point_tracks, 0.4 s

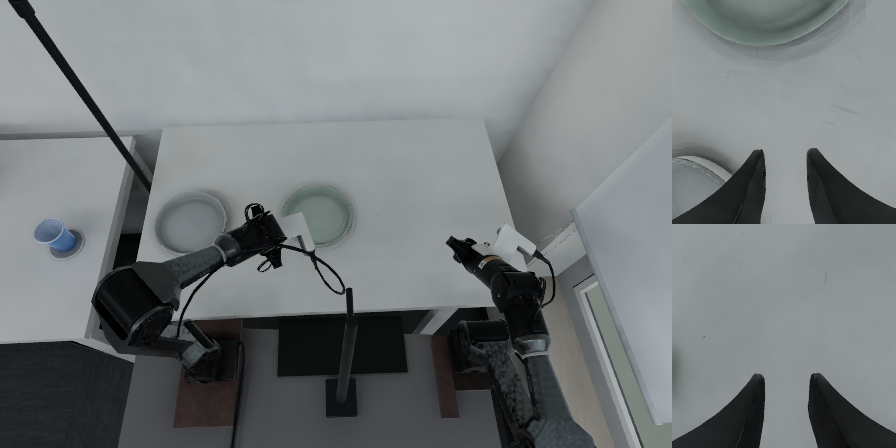R 279 55 879, -10 -25 96, 82 54 22, 23. L -166 36 952, -17 9 98, 37 93 -2, 22. Camera 952, 1 -47 -88
0: (488.0, 268.4, 0.764)
1: (455.6, 244.1, 0.875)
2: (470.0, 254.2, 0.884)
10: (266.6, 235.9, 0.835)
11: (269.7, 247.1, 0.952)
12: (263.3, 230.8, 0.953)

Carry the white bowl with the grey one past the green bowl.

0: (488.0, 268.4, 0.764)
1: (455.3, 244.0, 0.875)
2: (470.2, 254.4, 0.884)
10: (213.5, 237.7, 0.838)
11: (220.1, 251.5, 0.953)
12: (210.9, 236.4, 0.953)
